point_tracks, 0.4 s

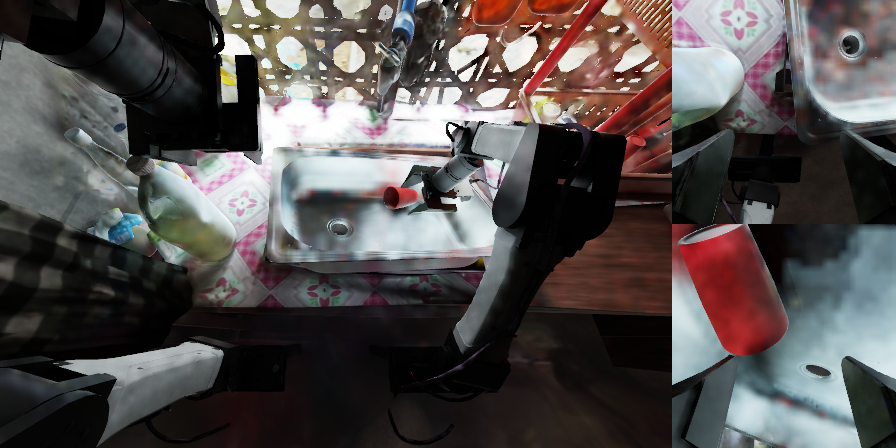R 214 -72 682, -30 40 87, 9 91 -39, 86. L -152 -94 319, -1 -6 100, 100 -2 1, 87. Camera 558, 1 -43 -90
0: (438.1, 174.7, 0.578)
1: (406.3, 183.3, 0.703)
2: (414.1, 215.5, 0.661)
10: (157.2, 120.8, 0.200)
11: (262.8, 153.7, 0.320)
12: (183.1, 155.1, 0.319)

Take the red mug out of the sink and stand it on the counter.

0: (434.1, 171.7, 0.621)
1: (401.3, 177.3, 0.741)
2: (413.3, 208.4, 0.714)
10: (157.1, 120.8, 0.199)
11: (262.7, 153.7, 0.320)
12: (183.0, 155.1, 0.319)
